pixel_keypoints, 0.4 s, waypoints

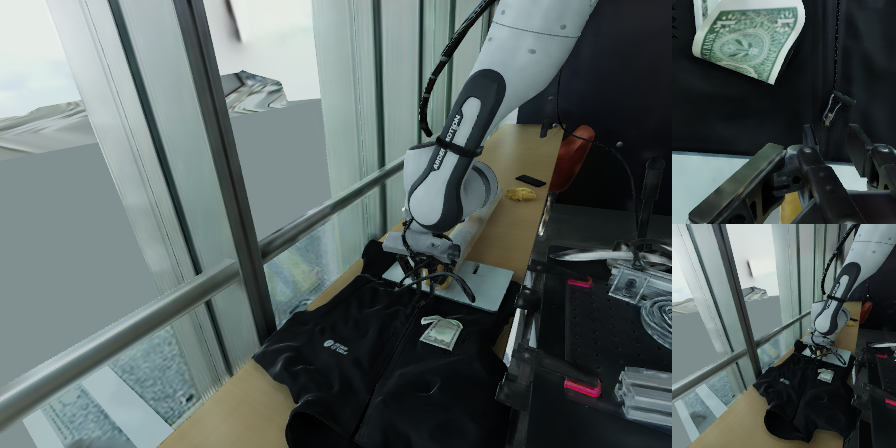R 216 156 784, 11 91 41, -84 -13 53, 29. Camera 559, -10 -90 -42

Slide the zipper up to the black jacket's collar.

R588550519599617518577609521
